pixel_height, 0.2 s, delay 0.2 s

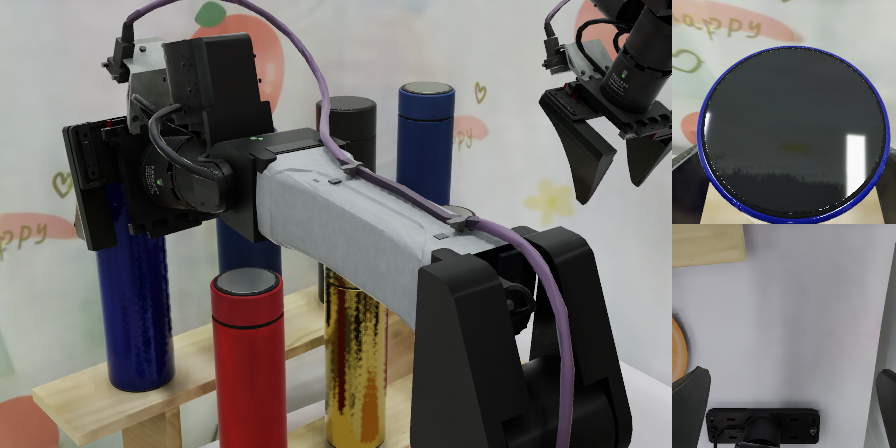R 303 325 961, -26 89 37, 81 -1 58, 87. L -187 286 763, -63 23 74, 76 -1 65, 83. Camera 631, 0 36 93, 100 0 0

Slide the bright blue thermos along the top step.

L123219335497501498492
